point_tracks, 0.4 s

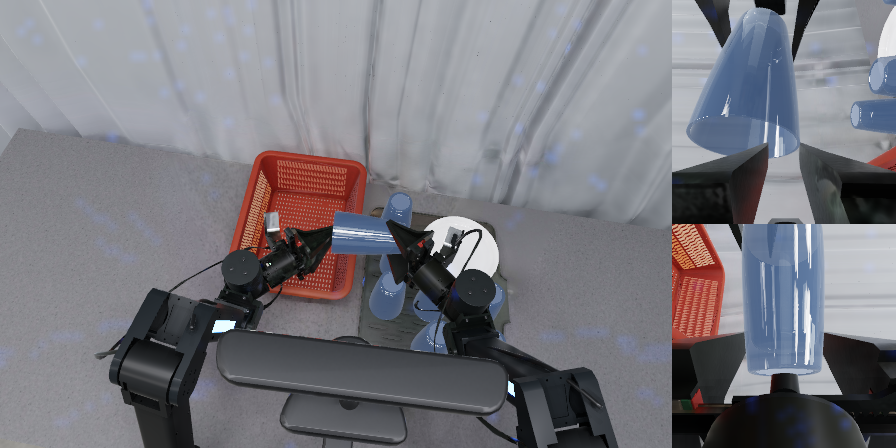R 95 20 866, -62 -68 39, 3 -52 -86, 62. L -8 19 895, 82 -51 27, 2 49 87, 23. Camera 1048, 2 -50 -87
0: (436.9, 284.3, 0.819)
1: (386.7, 246.2, 0.901)
2: (392.4, 223.3, 0.831)
10: (275.9, 269.1, 0.863)
11: (331.9, 239.8, 0.914)
12: (331.2, 228.7, 0.876)

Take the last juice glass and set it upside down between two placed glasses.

0: (449.9, 288.8, 0.805)
1: (400.2, 247.2, 0.878)
2: (400.0, 236.3, 0.843)
10: (241.3, 271.5, 0.856)
11: (299.7, 242.4, 0.907)
12: (297.8, 231.2, 0.870)
